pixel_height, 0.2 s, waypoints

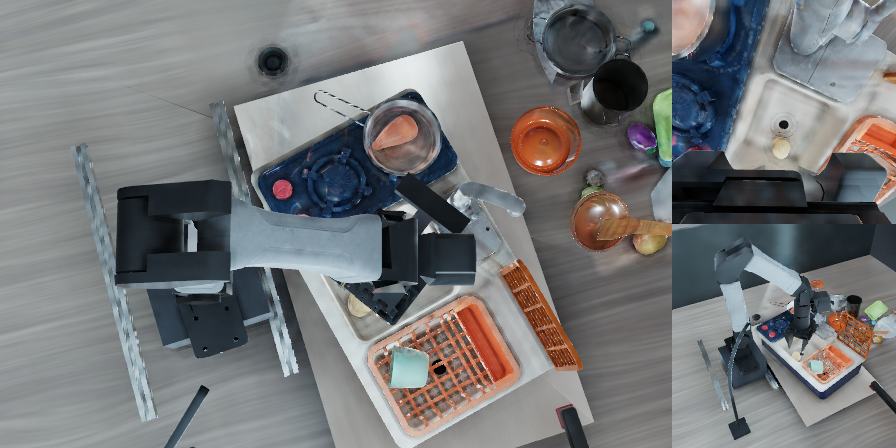R 29 1408 103, 2 100 2, 79 0 -62, 49. Camera 1525, 0 99 14, 100 0 0

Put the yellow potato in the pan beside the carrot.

R363299103502497499499
